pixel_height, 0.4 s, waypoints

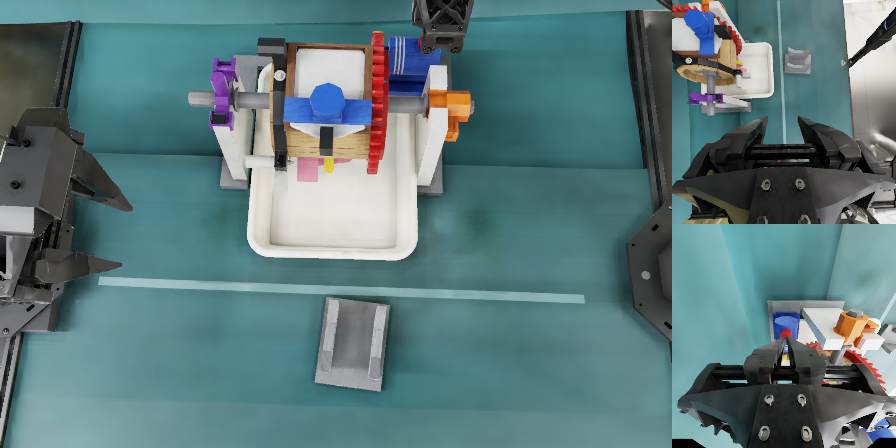R 110 630 450, -1 100 0, -3 0 -100, 0. L -214 532 159, 58 82 -2, -7 2 -100, 51. Camera 785, -1 95 30, 100 1 0

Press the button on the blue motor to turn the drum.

R428040138499500499500 L116234253500500500501
